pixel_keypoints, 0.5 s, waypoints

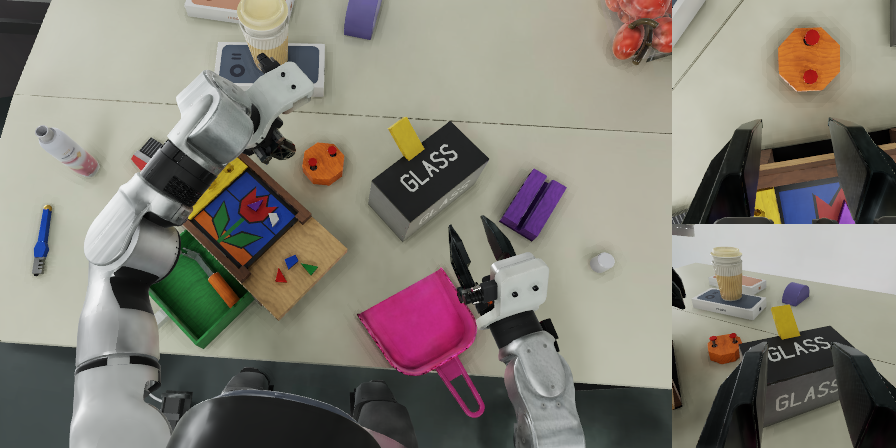R 151 6 581, -31 -87 38, 95 -30 7, 33. L -71 -113 693, 33 7 94, 60 76 -26, 36. Camera 728, 0 -35 -94

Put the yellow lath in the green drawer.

R678658500608520500656497500 L336331444384428453350381455
